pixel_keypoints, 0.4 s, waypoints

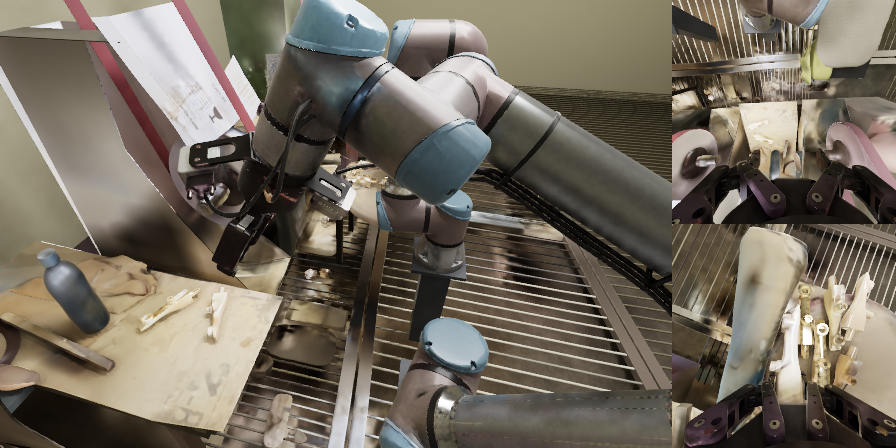R 247 -281 1462, 1 79 61, 14 61 -78, 40. L -129 34 479, -45 64 63, -26 58 -77, 88. Camera 768, -1 -79 -62

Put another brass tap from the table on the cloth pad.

R562367511558406499560409521 L435445500385580496424502503
